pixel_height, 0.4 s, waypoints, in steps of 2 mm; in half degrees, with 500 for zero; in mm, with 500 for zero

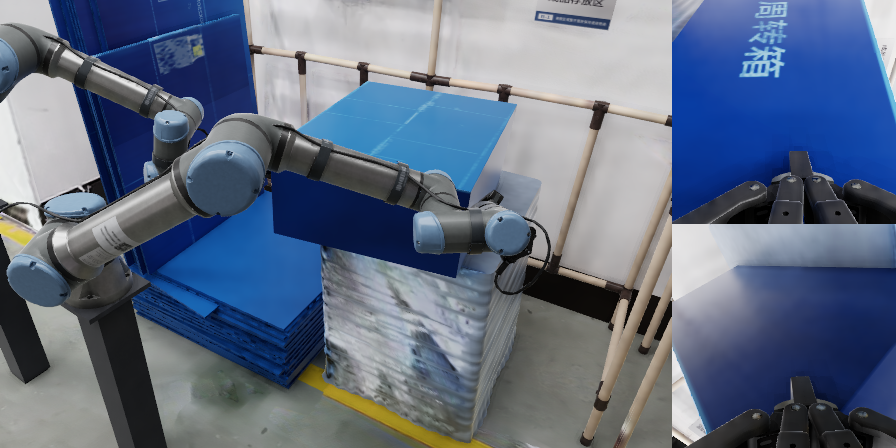R 318 644 1067, 6 41 91, -58 75 -30, 0. L -151 661 1297, 89 14 43, 13 -99 5, 0. Camera 1463, 1 54 84, 100 -1 0

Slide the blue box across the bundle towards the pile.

R464217408502501506501 L272167403499505501500
